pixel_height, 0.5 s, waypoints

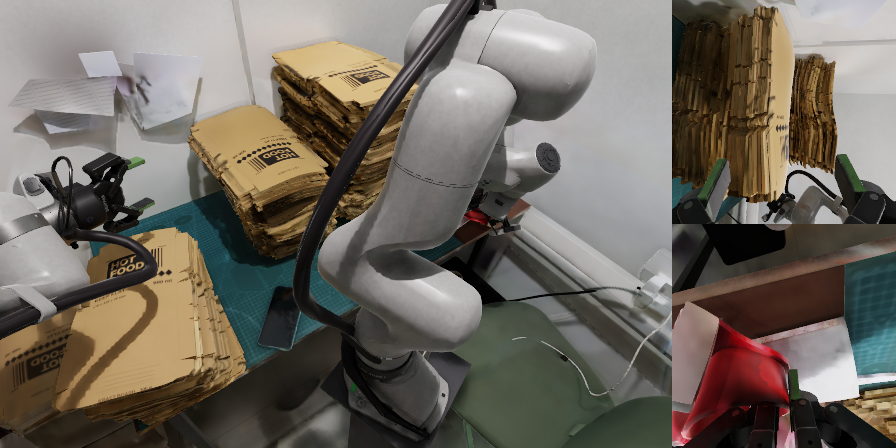R 385 742 777, -16 87 46, -94 0 -33, 11. L -387 477 584, 47 20 86, 9 -98 18, 91. Camera 795, 0 72 69, 100 0 0

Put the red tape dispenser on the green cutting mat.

R462200140499487501489 L147180318500500500499
